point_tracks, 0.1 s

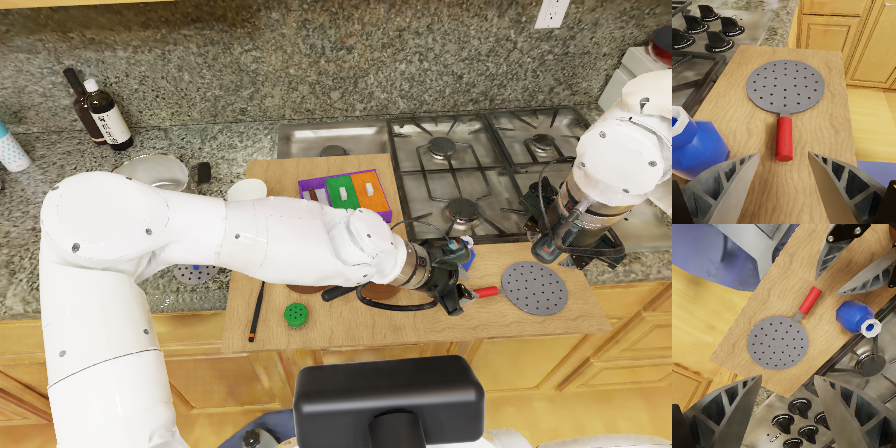R 336 40 628, 15 45 88, -65 -62 43, 43. L 244 116 748, 77 30 57, 19 74 -65, 39. Camera 722, -3 -65 -76
0: (582.5, 213.5, 0.522)
1: (571.4, 263.6, 0.614)
2: (535.2, 237.1, 0.641)
10: (426.8, 272.0, 0.680)
11: (475.0, 300.8, 0.729)
12: (462.1, 273.9, 0.767)

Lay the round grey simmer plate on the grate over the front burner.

0: (582.5, 213.5, 0.522)
1: (571.5, 263.6, 0.614)
2: (535.3, 237.1, 0.641)
10: (427.9, 272.2, 0.680)
11: (475.9, 300.6, 0.730)
12: (463.1, 274.2, 0.767)
